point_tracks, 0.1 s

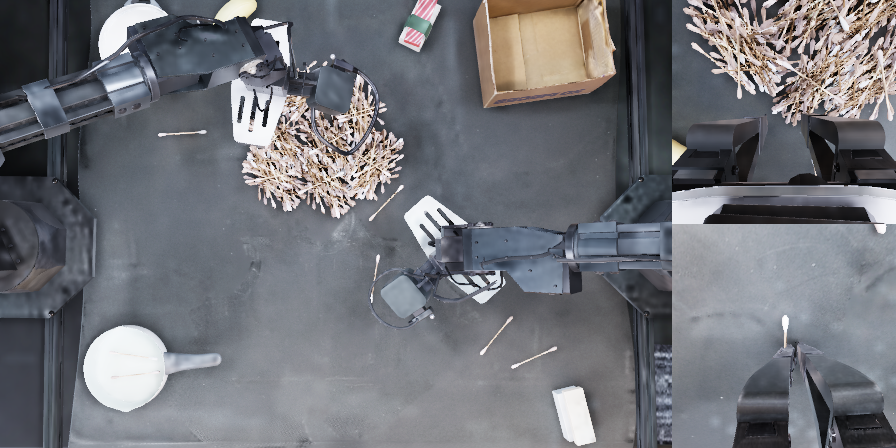R 158 32 840, -1 4 100, -65 -76 2, 0. L -98 -167 795, 2 5 100, -15 99 -5, 28. Camera 858, -1 -5 -100
0: (463.7, 245.9, 0.720)
1: (449.1, 251.1, 0.840)
2: (440.1, 240.6, 0.840)
10: (250.4, 75.9, 0.675)
11: (261.9, 119.7, 0.793)
12: (267.3, 85.8, 0.796)

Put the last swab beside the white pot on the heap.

0: (464.4, 245.9, 0.720)
1: (449.7, 251.1, 0.840)
2: (440.7, 240.6, 0.840)
10: (192.6, 120.2, 0.680)
11: (212.9, 158.1, 0.798)
12: (215.5, 123.8, 0.801)
